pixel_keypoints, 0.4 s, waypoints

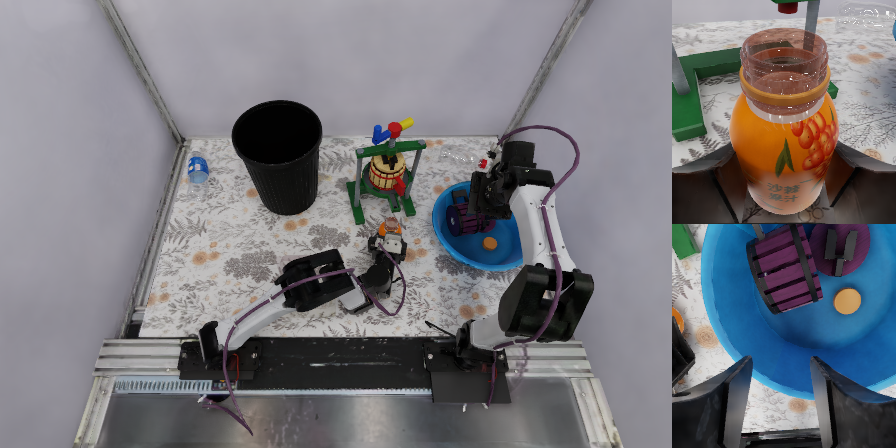R 364 -30 921, 2 5 100, 98 17 -3, 50. L 156 27 1049, 21 -89 40, 97 16 -16, 53. Camera 961, -1 -51 -86

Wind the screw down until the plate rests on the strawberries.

R650467463613458463643464470 L547568508560513512549510505
